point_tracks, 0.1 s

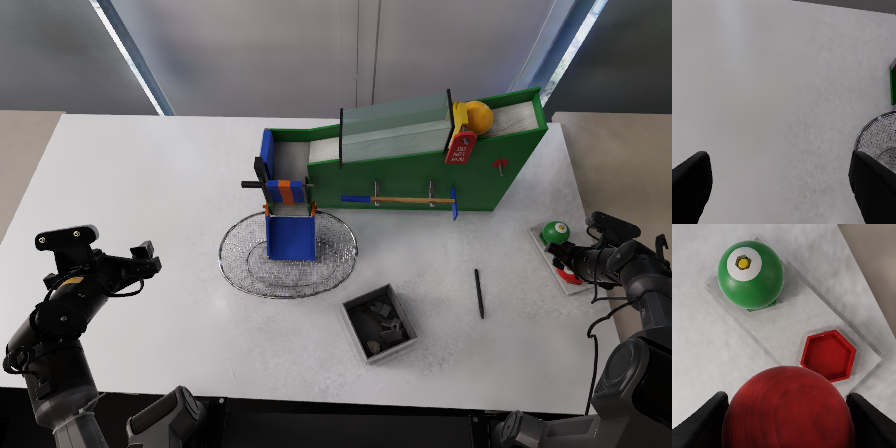R 490 83 816, 16 9 98, 89 42 -19, 65. L -359 48 668, -11 -38 92, 99 -15 5, 81. Camera 875, -2 -46 -89
0: (604.4, 265.4, 0.698)
1: (554.6, 255.6, 0.824)
2: (596.4, 273.8, 0.808)
10: (88.7, 290.1, 0.558)
11: (152.4, 247.7, 0.671)
12: (91.4, 257.0, 0.666)

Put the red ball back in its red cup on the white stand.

0: (614.9, 264.2, 0.715)
1: (572.6, 255.3, 0.840)
2: (608.3, 273.1, 0.821)
10: (88.7, 290.4, 0.560)
11: (152.0, 248.1, 0.673)
12: (91.1, 257.6, 0.668)
